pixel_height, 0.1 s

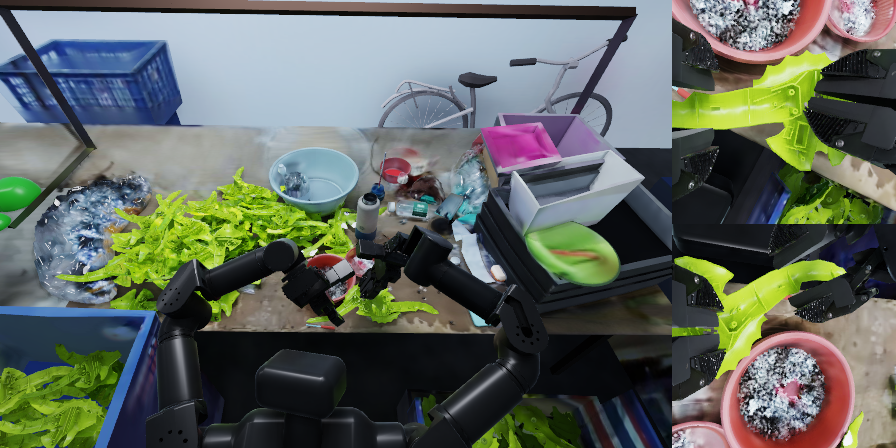R 100 943 582, -45 89 -4, -7 1 100, 7. L 12 969 522, 35 92 17, 46 -2 -89, 34. Camera 1074, 1 74 68, 100 -1 0

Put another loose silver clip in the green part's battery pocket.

R363291131501500500495 L335313105500500500484
